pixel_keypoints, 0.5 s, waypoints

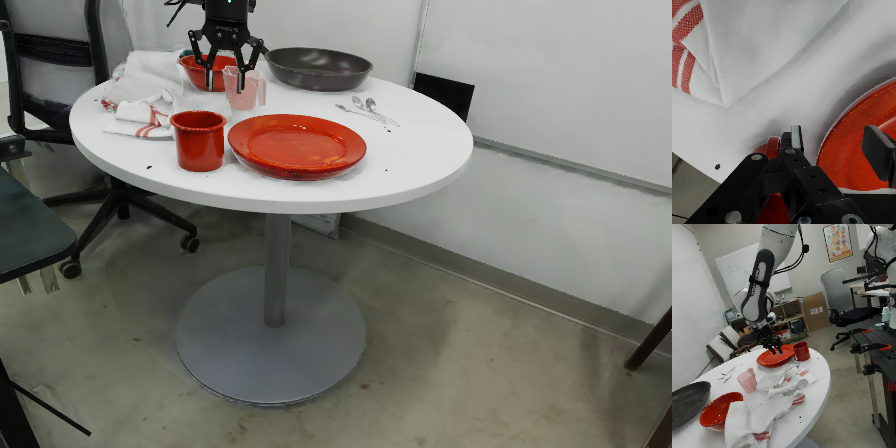R -210 -260 869, -10 94 32, 95 0 31, 46. Camera 361, 10 -84 -53

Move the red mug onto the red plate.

R371200462351303455389308441
